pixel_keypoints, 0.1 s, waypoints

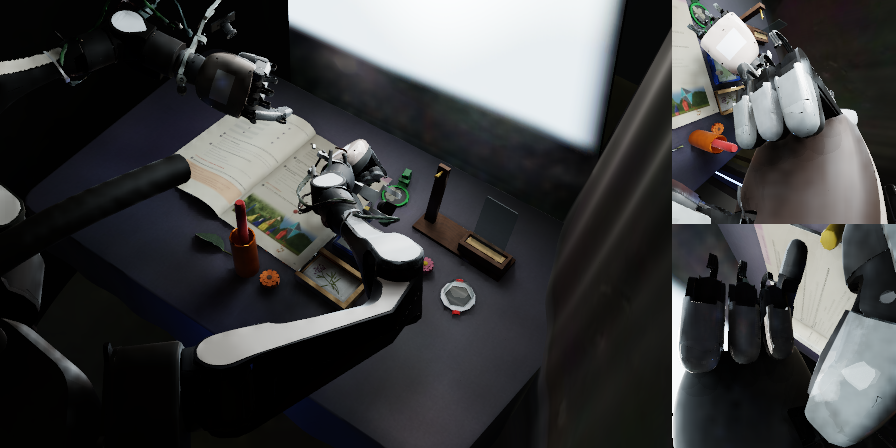R 58 -36 1392, 8 63 77, -9 78 -62, 33, tips 22 98 75, 23 41 81, 9 71 10, 26 66 -2, 39 65 -17. L -127 -219 1262, 28 41 87, 81 38 -44, 88, tips 33 -121 79, 29 -6 84, 25 -66 19, 40 -65 2, 52 -63 -12. Camera 1119, 0 -62 -79

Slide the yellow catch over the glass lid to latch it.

R527409503531456504529492501t500499500i500500500 L399250500453328500402298501t500501500i500499500
